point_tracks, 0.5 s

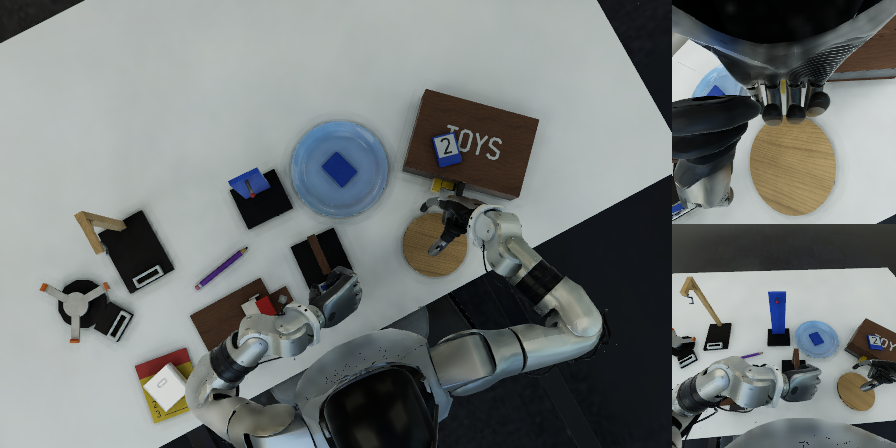R 171 16 1283, -55 57 60, 8 76 -65, 79, tips -15 -45 139, -18 -143 132, 5 -76 88, 19 -80 86, 30 -85 75. L -6 99 1233, -21 -40 89, 97 -17 15, 52, tips -6 66 137, -7 131 135, 7 79 84, 22 81 85, 36 82 77. Camera 1339, 0 -7 -100
0: (480.8, 192.1, 1.211)
1: (429.8, 212.2, 1.315)
2: (439.2, 255.8, 1.251)
3: (-0.015, -0.045, 0.139)
4: (-0.018, -0.143, 0.132)
5: (0.005, -0.076, 0.088)
6: (0.019, -0.080, 0.086)
7: (0.030, -0.085, 0.075)
10: (348.2, 320.5, 1.126)
11: (353.0, 279.2, 1.238)
12: (311.3, 287.2, 1.228)
13: (-0.006, 0.066, 0.137)
14: (-0.007, 0.131, 0.135)
15: (0.007, 0.079, 0.084)
16: (0.022, 0.081, 0.085)
17: (0.036, 0.082, 0.077)

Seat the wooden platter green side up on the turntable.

0: (481.4, 190.9, 1.212)
1: (430.3, 209.7, 1.319)
2: (439.7, 255.2, 1.252)
3: (-0.014, -0.046, 0.139)
4: (-0.018, -0.142, 0.132)
10: (348.1, 320.4, 1.126)
11: (354.0, 279.0, 1.239)
12: (310.0, 287.4, 1.227)
